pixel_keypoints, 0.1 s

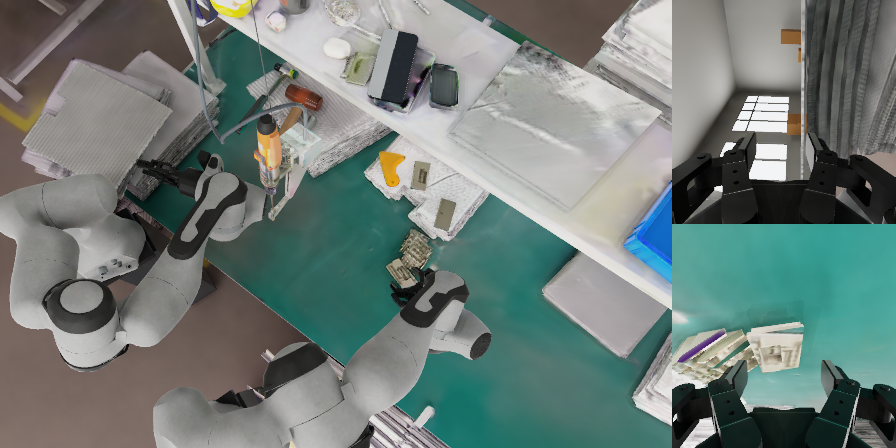R 190 151 1335, -39 -36 85, -82 55 -15, 64. L -494 -146 1256, -95 -30 5, -3 26 97, 45. Camera 1369, 0 -28 -96

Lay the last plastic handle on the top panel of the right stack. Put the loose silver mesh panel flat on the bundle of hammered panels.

R590609514576568513555591513 L354437497319426512304405481
